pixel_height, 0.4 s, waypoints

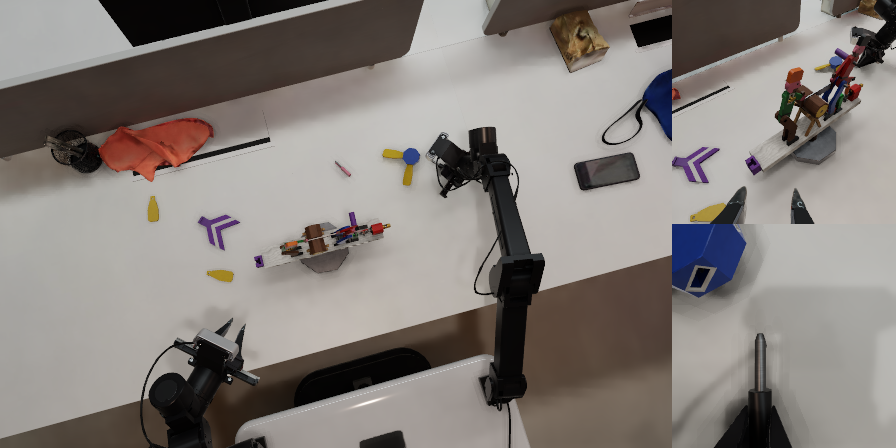R 287 1340 366, -32 92 23, 58 0 82, 11. L -193 1041 -33, 38 44 81, 91 -1 -42, 24. Camera 1353, 0 99 16, 100 0 0

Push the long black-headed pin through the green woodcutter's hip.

R447167032500500500489 L236328312500500500501
